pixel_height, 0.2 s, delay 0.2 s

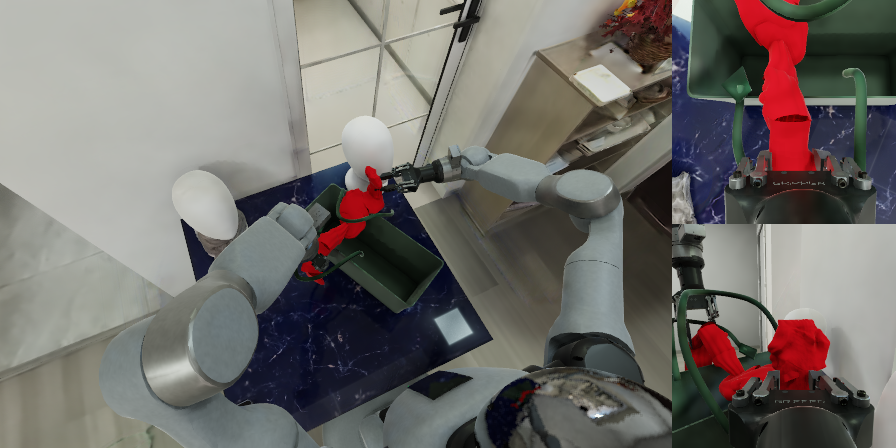R 122 857 577, -98 12 -16, -16 0 99, 32. L -52 876 338, 13 98 16, 76 1 -64, 47. Camera 1109, 0 89 46, 100 0 0

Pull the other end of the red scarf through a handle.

R376186241500500499468 L316262230498500502457
